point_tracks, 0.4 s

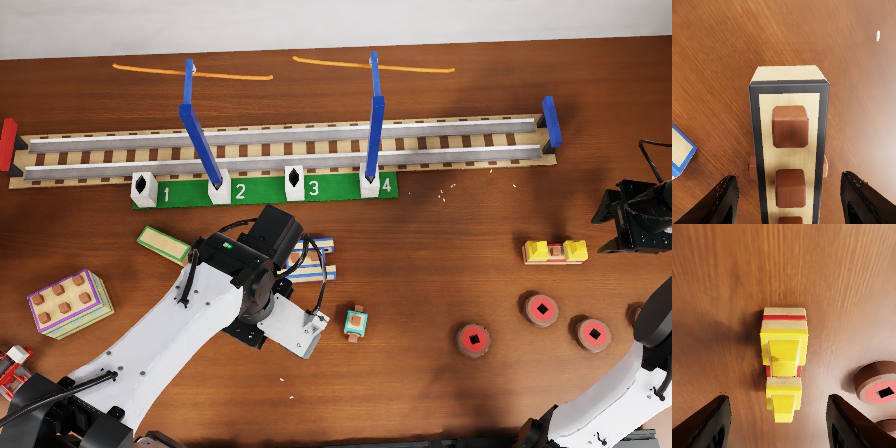R 413 17 862, -28 35 89, 1 93 -36, 48. L -109 140 830, 1 38 93, -47 82 -33, 51. Camera 899, 0 -37 -93
0: (665.7, 205.6, 0.755)
1: (599.1, 214.8, 0.875)
2: (607.2, 256.0, 0.850)
10: (250.3, 297.2, 0.719)
11: (250.1, 338.8, 0.818)
12: (274.6, 297.3, 0.842)

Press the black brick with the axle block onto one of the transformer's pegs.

0: (665.6, 205.6, 0.755)
1: (599.0, 214.5, 0.875)
2: (607.1, 256.1, 0.850)
10: (252.9, 302.1, 0.738)
11: (251.8, 342.9, 0.837)
12: (275.6, 302.5, 0.861)
